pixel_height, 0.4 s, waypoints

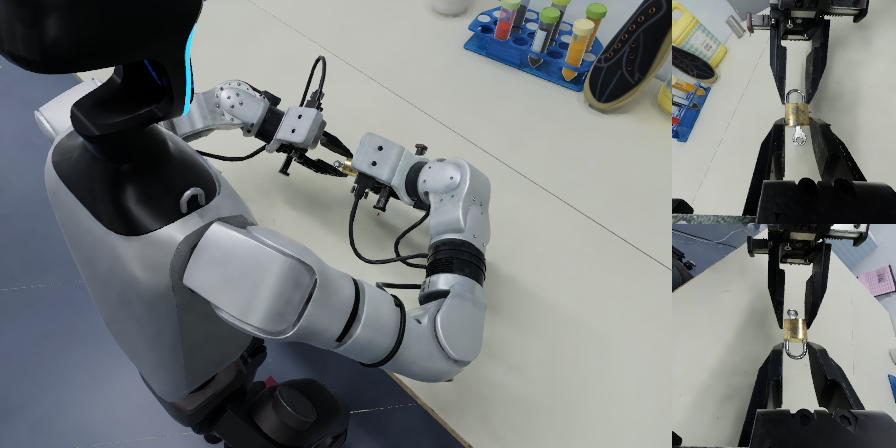R 43 575 536, -58 53 62, 38 -50 78, 20. L 10 577 553, 85 51 -14, -40 46 -79, 23. Camera 669, 0 79 61, 100 0 0

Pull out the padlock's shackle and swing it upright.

R372174094500500500480 L343164093500500500477
